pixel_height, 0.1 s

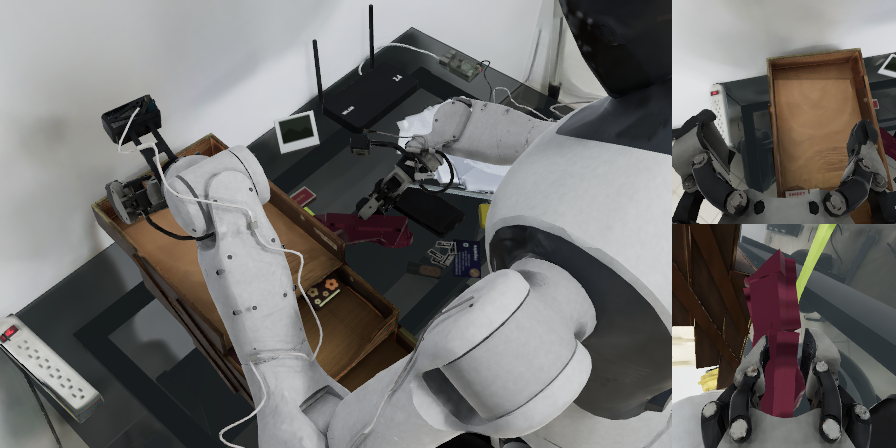R 55 1101 912, -71 45 -54, 7 81 58, 34. L -257 780 710, -50 60 62, 78 1 62, 120. Camera 1137, 0 78 63, 100 0 0

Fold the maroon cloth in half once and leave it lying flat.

R362214036500500500505
